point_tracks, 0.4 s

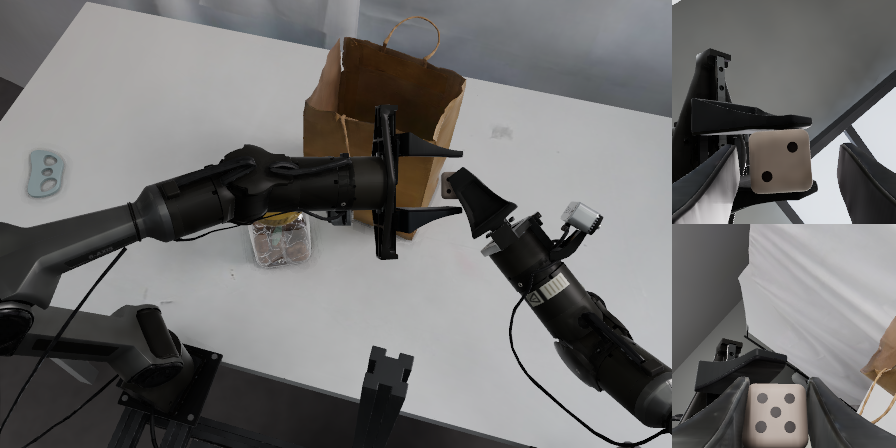R 143 -47 659, -59 -80 13, 26 -4 96, 29. L 122 -47 657, 97 -3 24, -1 -100 -9, 54. Camera 909, 1 -51 -86
0: (533.7, 268.6, 0.644)
1: (464.0, 180.6, 0.636)
2: (466.4, 181.9, 0.683)
10: (341.2, 183.7, 0.629)
11: (446.6, 148.1, 0.654)
12: (446.1, 215.3, 0.661)

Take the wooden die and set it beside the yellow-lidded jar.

0: (534.2, 268.2, 0.640)
1: (466.1, 179.2, 0.641)
2: (466.8, 179.3, 0.660)
10: (334.4, 184.5, 0.628)
11: (439.9, 148.7, 0.654)
12: (439.7, 216.6, 0.660)
